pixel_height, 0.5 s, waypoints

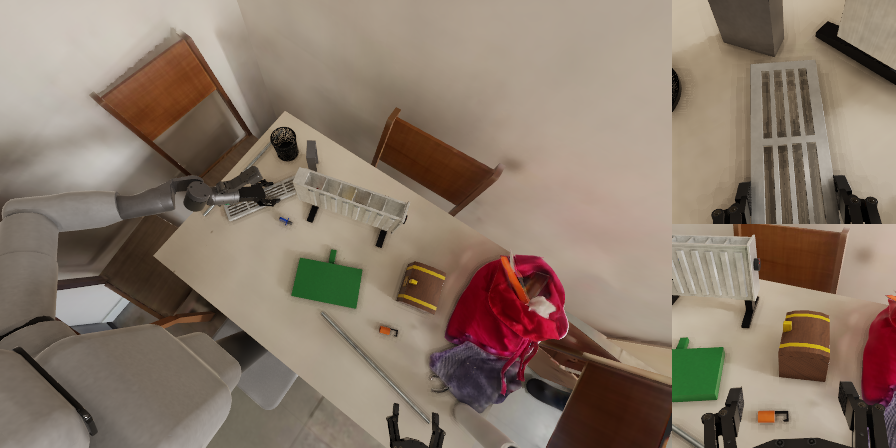R 163 605 -237, 20 29 94, 98 -3 -20, 72. L -224 847 351, 69 65 32, 41 0 -91, 62. Camera 871, 0 96 27, 100 0 0

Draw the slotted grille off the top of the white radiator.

L274193016500500500459
